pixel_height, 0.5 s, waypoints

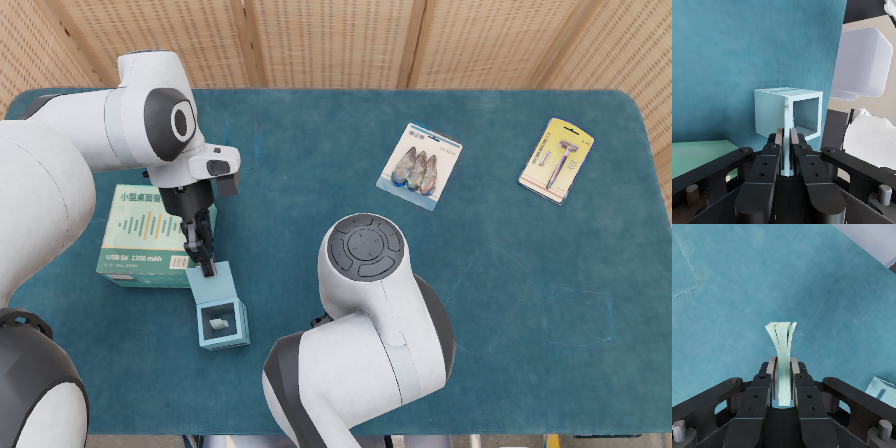R 31 716 133, 0 100 0, -83 0 -56, 11. L -199 729 215, 13 74 -65, 15 -67 -73, 5. Camera 859, 1 93 37, 100 -1 0

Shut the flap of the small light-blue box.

R350315143500500500489 L208270137521500504495
